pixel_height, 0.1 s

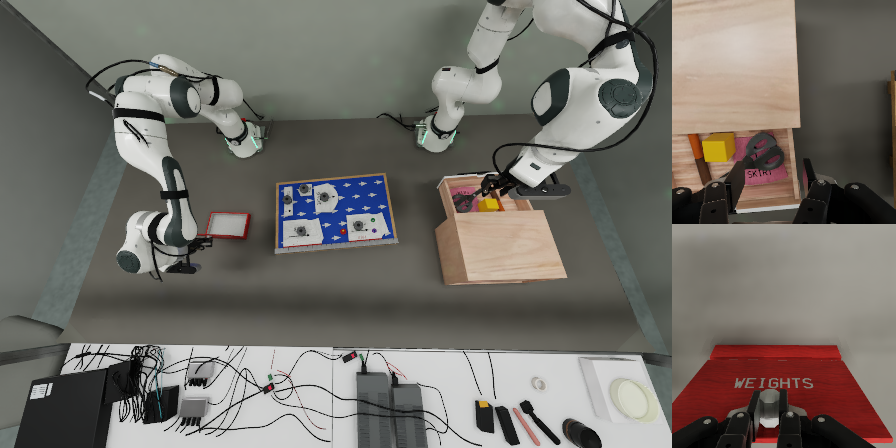R -588 908 258, 2 90 43, -100 0 4, 19. L 468 658 329, 0 100 0, -100 0 1, 53. Camera 1054, -4 94 33, 100 4 0

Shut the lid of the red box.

R209230154482500501481 L493193396500500500499
